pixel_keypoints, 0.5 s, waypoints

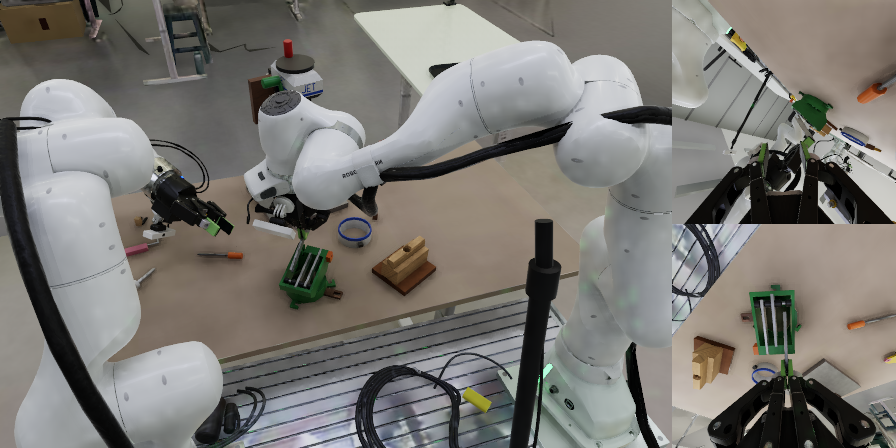R -70 18 1054, 5 63 77, -94 -22 25, 5. L -242 12 1033, 79 57 -25, 33 -4 94, 53. Camera 834, 0 -75 -66

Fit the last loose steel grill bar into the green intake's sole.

R462464509472521508464518506 L348462500395507497379510503
